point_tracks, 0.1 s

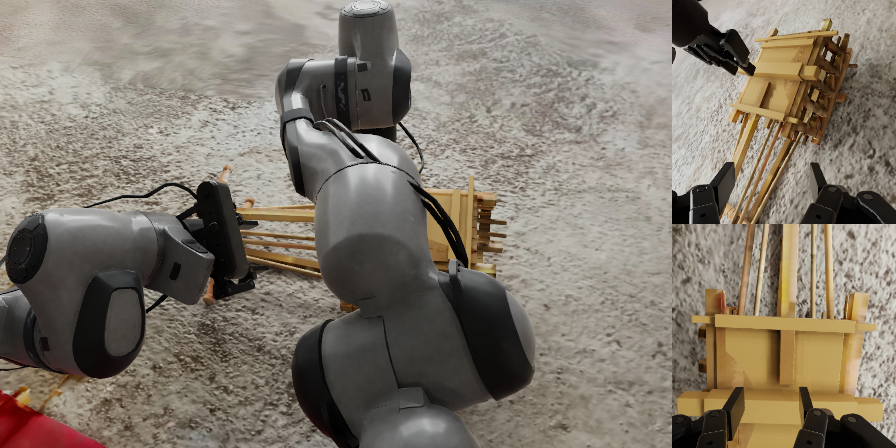R 75 -68 1032, 10 64 76, 13 -77 63, 49. L -120 35 849, 53 3 85, 25 95 -20, 66. Camera 986, 0 -70 -71
0: (374.3, 137.0, 0.941)
1: (375.7, 200.9, 1.010)
2: (378.8, 173.5, 1.054)
10: (197.2, 247.4, 0.747)
11: (262.5, 275.0, 0.841)
12: (249.7, 220.4, 0.858)

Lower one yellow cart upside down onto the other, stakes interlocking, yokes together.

0: (373.4, 147.1, 0.906)
1: (371.8, 213.2, 0.974)
2: (375.9, 185.3, 1.018)
10: (197.2, 247.5, 0.748)
11: (262.5, 275.2, 0.841)
12: (249.7, 220.3, 0.858)
